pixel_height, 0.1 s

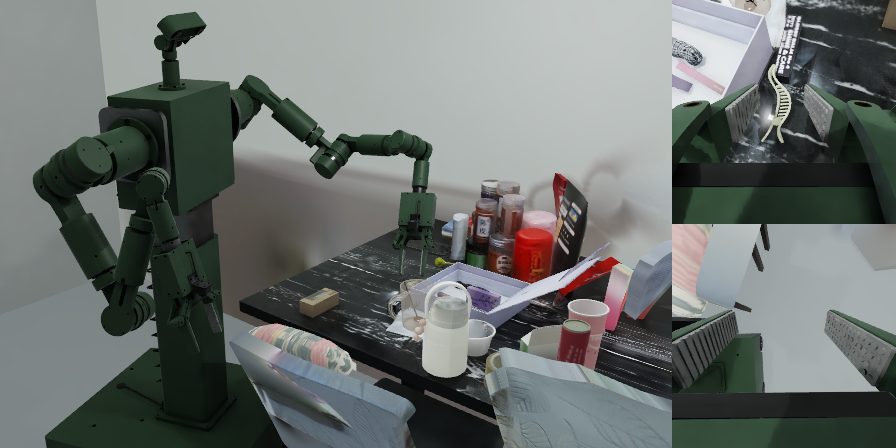R -267 753 1346, 29 95 -12, -36 0 -93, 85. L 204 793 1808, -12 82 -56, -95 8 32, 48. Camera 854, 0 34 94, 100 0 0

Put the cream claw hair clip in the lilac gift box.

L412272058499504499501
